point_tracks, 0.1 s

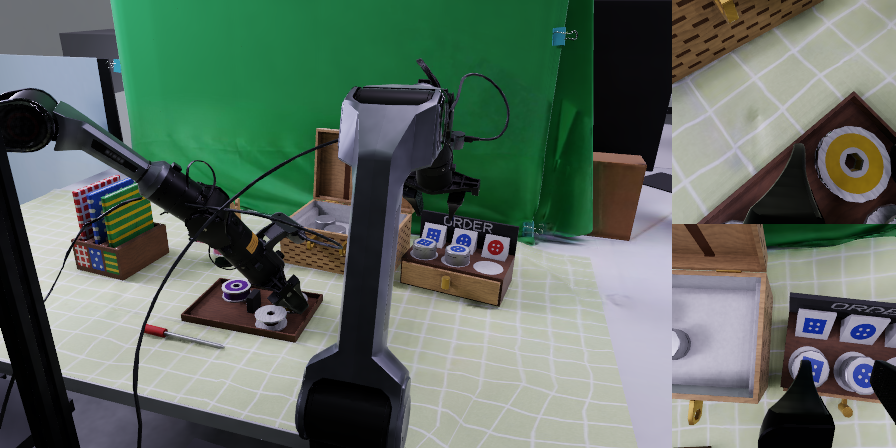R 174 -25 936, 17 64 75, 93 15 -34, 49. L -77 122 908, 49 63 60, 53 33 -78, 63. Camera 490, 0 -92 -39
0: (433.6, 159.5, 0.846)
1: (416.5, 207.0, 0.948)
2: (455.8, 212.6, 0.924)
10: (248.6, 253.7, 0.836)
11: (302.4, 307.1, 0.875)
12: (279.8, 285.5, 0.940)

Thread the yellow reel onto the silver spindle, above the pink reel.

0: (411.0, 155.8, 0.860)
1: (393.8, 203.9, 0.960)
2: (432.1, 207.9, 0.942)
10: (248.4, 254.9, 0.834)
11: (295.8, 303.3, 0.890)
12: (284.7, 292.4, 0.922)
